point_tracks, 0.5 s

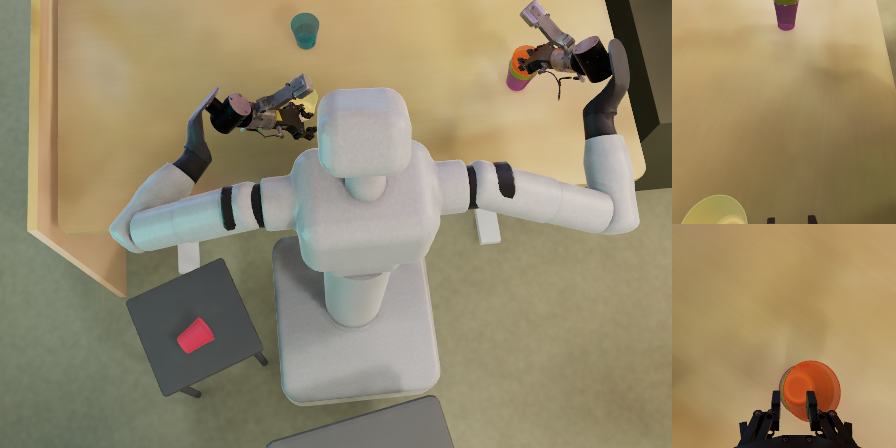R 457 -399 1770, -31 -24 92, 74 -66 8, 24. L -63 -247 1800, 67 -2 74, 33 90 -27, 32. Camera 1760, 0 -29 -96
0: (556.8, 58.6, 1.660)
1: (520.8, 63.0, 1.768)
2: (534.1, 51.1, 1.772)
10: (273.8, 118.4, 1.711)
11: (313.3, 131.7, 1.793)
12: (306.5, 113.2, 1.807)

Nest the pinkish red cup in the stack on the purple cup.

0: (553.6, 59.0, 1.662)
1: (517.3, 63.9, 1.770)
2: (531.0, 51.3, 1.774)
10: (262.3, 176.4, 1.731)
11: (311.1, 178.6, 1.780)
12: (303.0, 161.6, 1.801)
